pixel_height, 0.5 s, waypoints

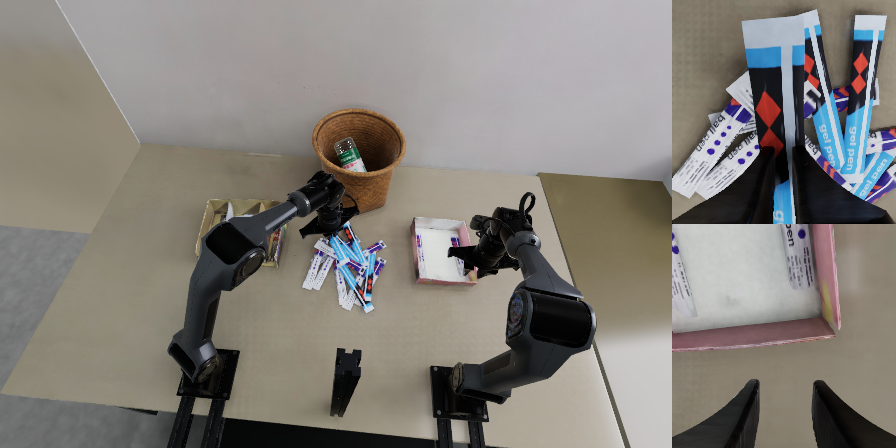R 371 798 396, 0 100 -1, 98 0 -21, 28. L 6 816 515, 4 99 10, 90 -8 43, 9. Camera 926, 2 83 56, 100 -3 0

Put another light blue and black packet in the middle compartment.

R473271129500500500499 L265220114497541509491
